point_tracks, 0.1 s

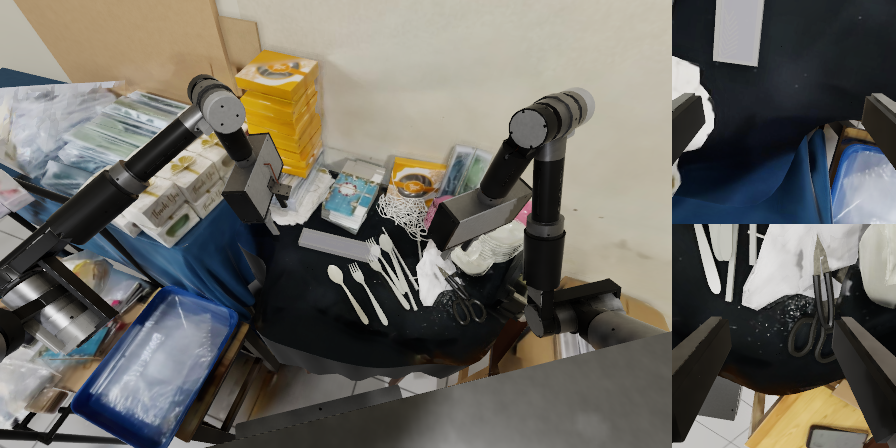R 234 52 627, -1 58 81, 91 -33 25, 41. L -124 -17 692, 22 59 78, -15 81 -57, 65. Base. Head -12 57. Camera 723, 0 -58 -82
0: (478.7, 213.1, 0.529)
1: (442.7, 255.8, 0.619)
2: (468.1, 244.9, 0.634)
10: (256.1, 177.4, 0.598)
11: (273.8, 232.4, 0.668)
12: (283.6, 201.2, 0.716)
base: (0.000, 0.000, 0.000)
head: (-0.210, 0.994)

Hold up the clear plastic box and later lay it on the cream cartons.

0: (478.6, 213.1, 0.529)
1: (442.7, 255.8, 0.619)
2: (467.9, 244.9, 0.634)
10: (272.7, 187.5, 0.632)
11: (286.2, 239.2, 0.701)
12: (297.0, 209.5, 0.748)
